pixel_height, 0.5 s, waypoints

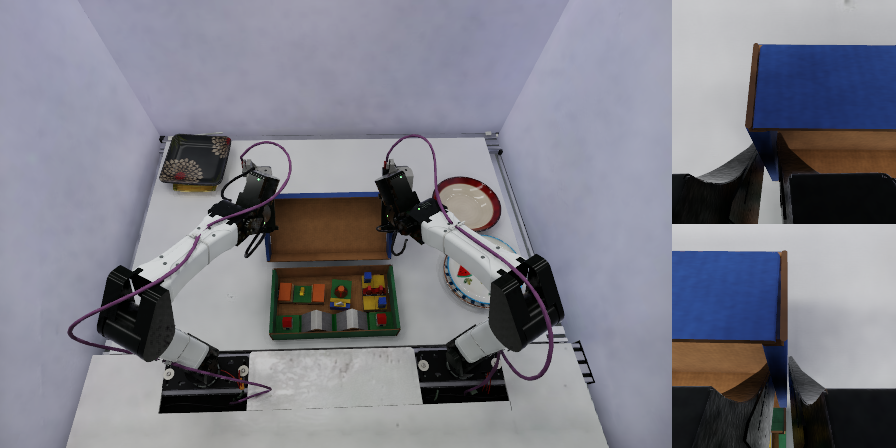R 148 828 505, -3 76 65, 100 0 4, 8. L -180 826 501, -3 76 65, 100 1 4, 8. Camera 953, 0 86 51, 100 -1 0

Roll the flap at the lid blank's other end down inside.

R391217137560500502492 L265217147561500501492
